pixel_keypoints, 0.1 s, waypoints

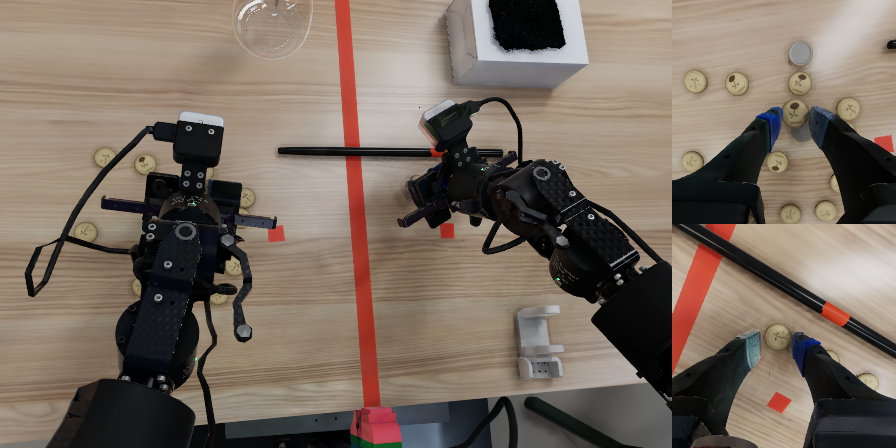R 105 -53 761, -42 -14 90, 82 -48 30, 24. L -155 -40 671, -16 -34 93, 97 12 21, 23. Camera 701, 23 -21 -95

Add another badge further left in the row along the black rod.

R641450500564453497599422502 L394494514415446511386436516
